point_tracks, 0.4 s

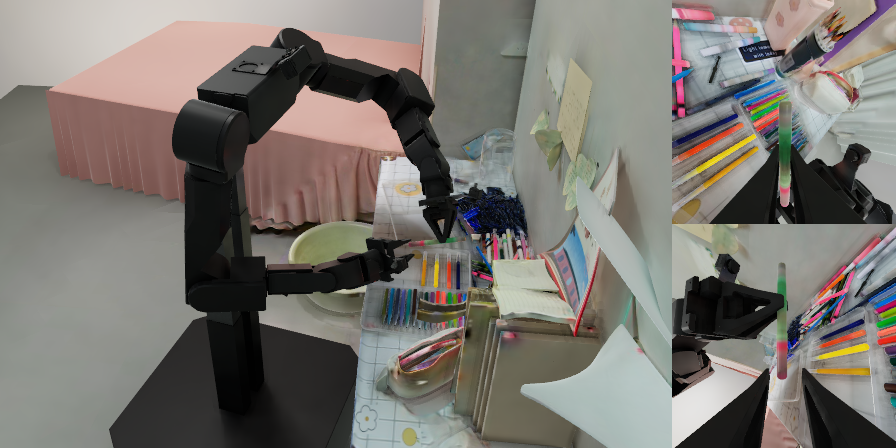R 171 58 1599, 83 -29 47, 23 96 18, 34. L 252 33 1572, 10 98 -16, -50 -9 -86, 11. Base. Camera 1067, 0 -83 -56
0: (366.9, 264.6, 1.542)
1: (405.3, 237.7, 1.594)
2: (410.1, 259.2, 1.604)
10: (437.0, 188.4, 1.591)
11: (441.0, 237.7, 1.558)
12: (445.7, 238.6, 1.585)
base: (0.000, 0.000, 0.000)

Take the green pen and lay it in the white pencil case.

0: (371.6, 261.4, 1.549)
1: (409.5, 234.3, 1.600)
2: (414.6, 255.9, 1.609)
10: (437.0, 188.4, 1.591)
11: (441.8, 237.8, 1.563)
12: (444.9, 238.5, 1.580)
